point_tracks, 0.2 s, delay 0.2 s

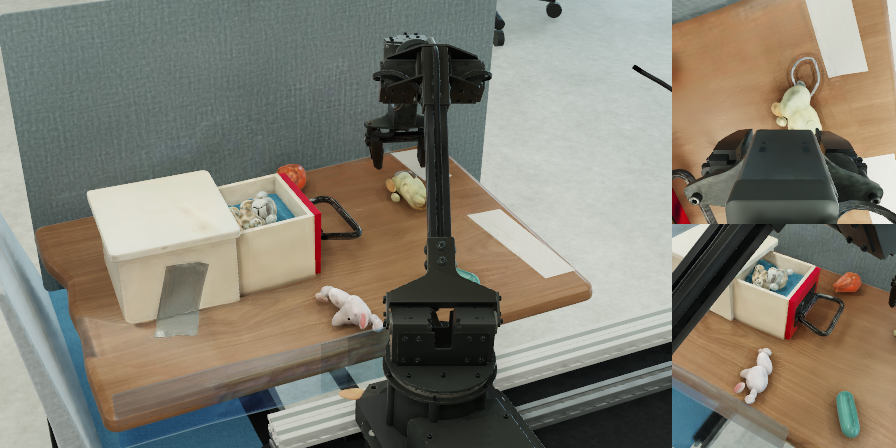R 85 -88 1370, -4 80 59, 99 -6 14, 55. Camera 725, 1 -85 -53
0: (407.6, 76.7, 1.299)
1: (372.5, 158.6, 1.365)
2: (427.9, 155.8, 1.376)

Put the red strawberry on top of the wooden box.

0: (372.7, 70.7, 1.287)
1: (336.2, 144.8, 1.367)
2: (393.1, 151.4, 1.364)
